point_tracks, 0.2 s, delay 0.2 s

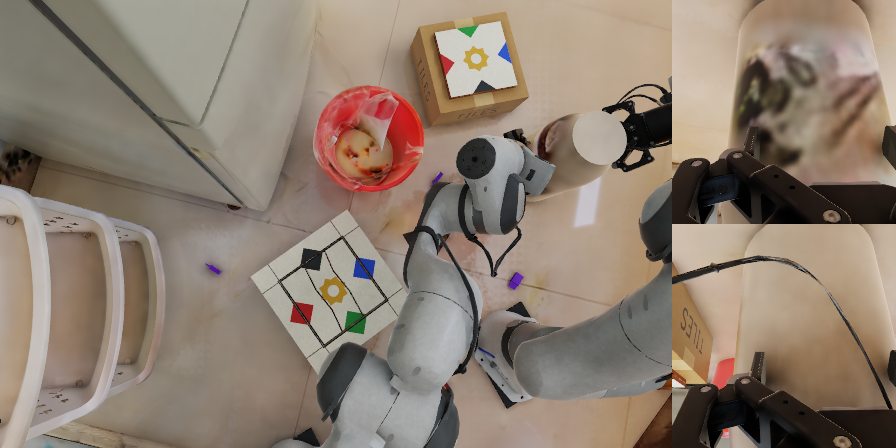R 588 -174 1003, -71 26 66, 26 96 -10, 88. L 451 -139 995, 63 -9 77, -26 -96 10, 88. Camera 1100, 5 -12 -99
0: (652.1, 127.5, 0.924)
1: (583.2, 126.7, 1.008)
2: (597.8, 170.6, 0.997)
10: (516.5, 162.4, 0.902)
11: (525.7, 141.4, 1.000)
12: (539.8, 185.9, 0.990)

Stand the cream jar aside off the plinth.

0: (650.6, 128.3, 0.931)
1: (582.0, 127.9, 1.014)
2: (597.1, 171.3, 1.003)
10: (515.0, 164.3, 0.903)
11: (525.2, 142.6, 0.999)
12: (539.7, 187.0, 0.988)
